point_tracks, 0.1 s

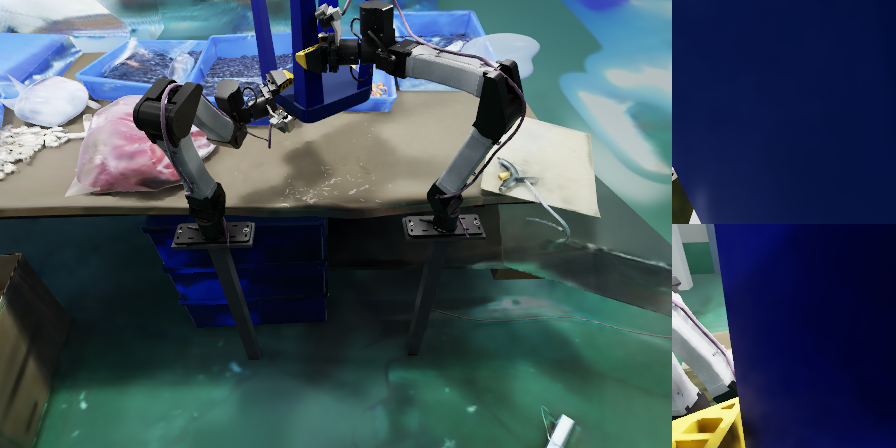R -79 -400 964, -99 -3 14, 12 -72 69, 36. L -111 -356 1123, 90 -41 16, 6 47 88, 94. Camera 1520, -1 -69 -72
0: (353.1, 52.0, 0.947)
1: (300.0, 58.6, 0.945)
2: (304.3, 48.3, 0.983)
10: (254.6, 109.6, 1.104)
11: (298.3, 108.8, 1.174)
12: (292.3, 77.2, 1.073)

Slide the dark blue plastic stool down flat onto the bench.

0: (355.0, 50.6, 0.938)
1: (302.6, 53.6, 0.946)
2: (303.9, 49.2, 0.958)
10: (255.5, 114.7, 1.116)
11: (299.2, 118.1, 1.186)
12: (293.4, 83.0, 1.097)
